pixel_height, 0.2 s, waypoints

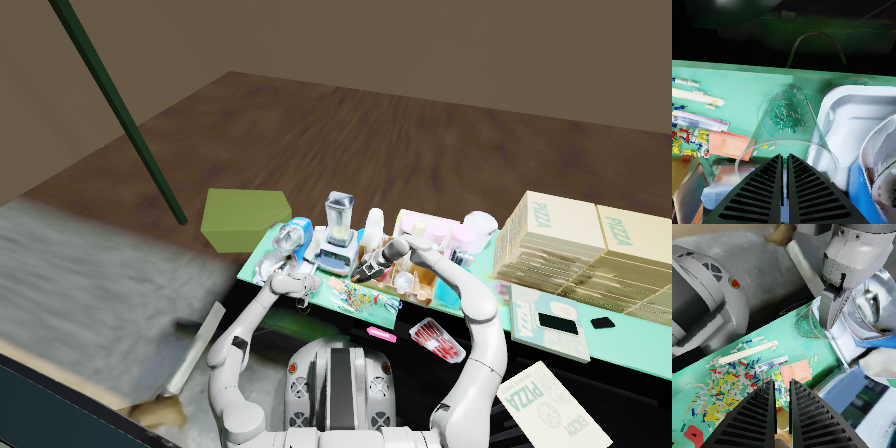R 89 1067 670, -47 87 12, -57 -41 71, 14. L -91 1165 715, 14 82 55, -97 1 23, 4. Camera 1247, 1 73 68, 100 -1 0

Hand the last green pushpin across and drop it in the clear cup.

R354279180500500500501 L315282082500500500511
